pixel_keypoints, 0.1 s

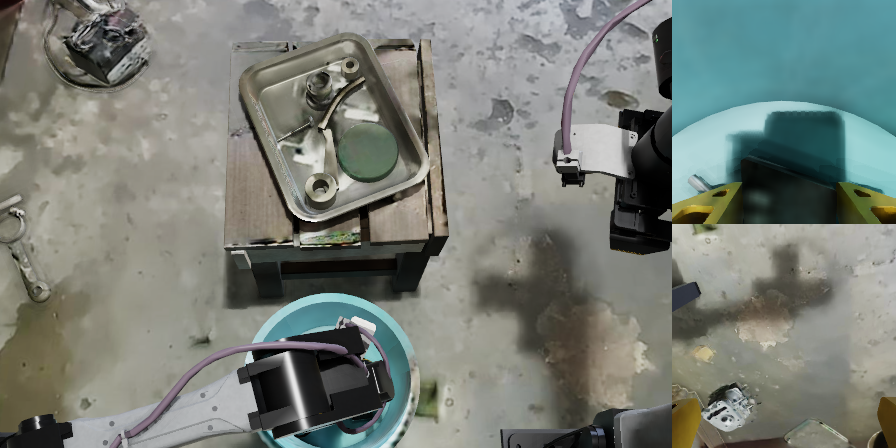R 321 -33 759, 1 33 94, 20 -93 32, 91. L 16 227 1166, 19 -19 96, 92 37 -11, 42. Camera 1201, 0 -32 -95

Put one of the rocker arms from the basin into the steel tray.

R837386500784525500790389500 L496734449516694456505687452
